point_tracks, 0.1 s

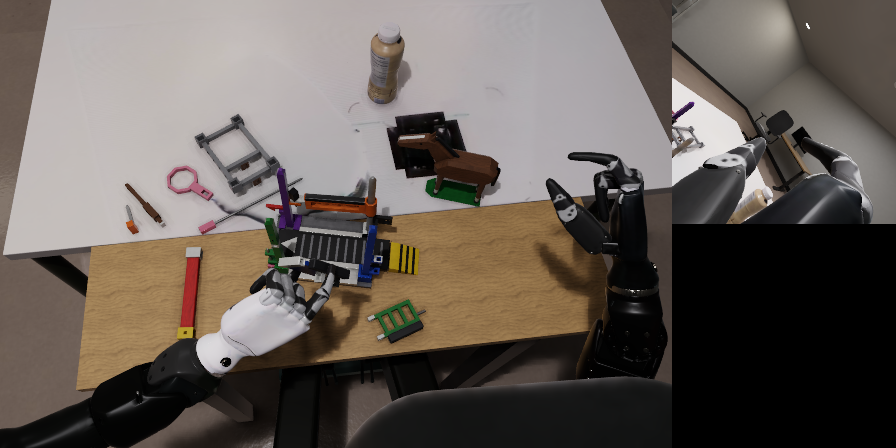R 259 -61 585, -83 -55 8, 43 -72 -54, 30, tips -1 91 172, -1 140 179, -14 100 120, -32 100 120, -50 102 118. L -32 63 682, 47 -67 57, 69 -12 -72, 59, tips -2 87 168, -7 157 175, 7 102 116, 26 106 115, 44 111 111. Camera 872, 0 -45 -90
0: (654.2, 228.4, 0.576)
1: (547.9, 186.8, 0.598)
2: (576.9, 153.1, 0.572)
3: (-0.001, 0.091, 0.172)
4: (-0.001, 0.140, 0.179)
5: (-0.014, 0.100, 0.120)
6: (-0.032, 0.100, 0.120)
7: (-0.050, 0.102, 0.118)
10: (262.3, 343.8, 0.614)
11: (332.4, 269.4, 0.653)
12: (293.5, 272.8, 0.710)
13: (-0.002, 0.087, 0.168)
14: (-0.007, 0.157, 0.175)
15: (0.007, 0.102, 0.116)
16: (0.026, 0.106, 0.115)
17: (0.044, 0.111, 0.111)

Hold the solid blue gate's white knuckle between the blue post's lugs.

0: (638.3, 222.0, 0.569)
1: (529.0, 188.5, 0.584)
2: (560.8, 148.1, 0.556)
6: (-0.032, 0.100, 0.119)
10: (262.2, 343.9, 0.614)
11: (320.8, 270.4, 0.669)
12: (303.6, 271.8, 0.694)
14: (-0.007, 0.156, 0.175)
